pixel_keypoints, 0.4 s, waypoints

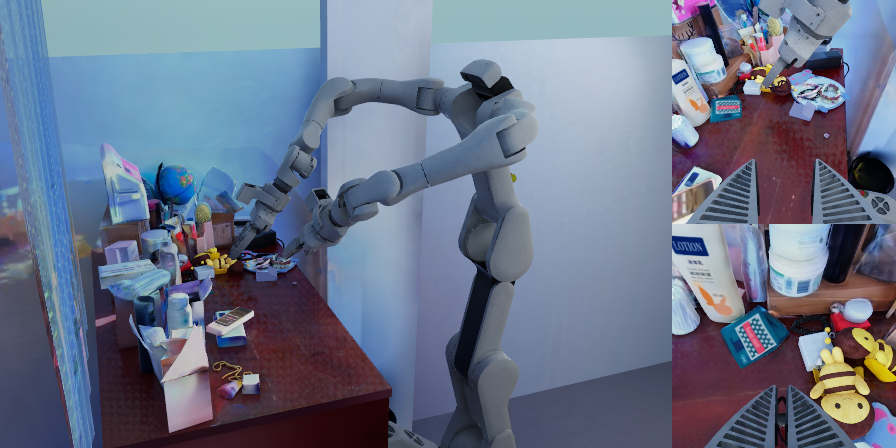R -301 88 1988, -58 80 16, -21 -34 92, 8. L -100 75 1753, -45 39 80, 84 -13 53, 54. Camera 853, 0 -94 -34

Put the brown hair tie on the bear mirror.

R442474571422523567420518570 L481517500475540501448547499
